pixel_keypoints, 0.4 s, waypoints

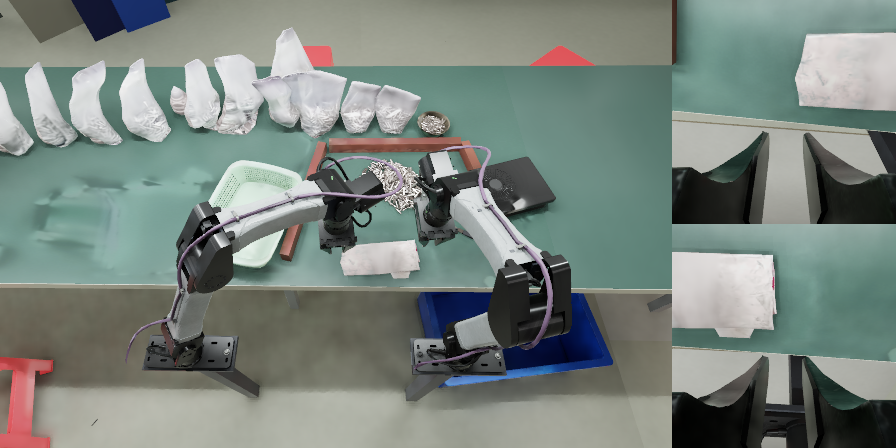R 223 39 937, 1 27 96, 100 -8 1, 26. L 1 56 937, -2 27 96, 100 -7 4, 26. Camera 943, -2 -50 -87

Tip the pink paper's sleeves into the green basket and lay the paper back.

R606504496581526495603524497 L501513492510531493491533494
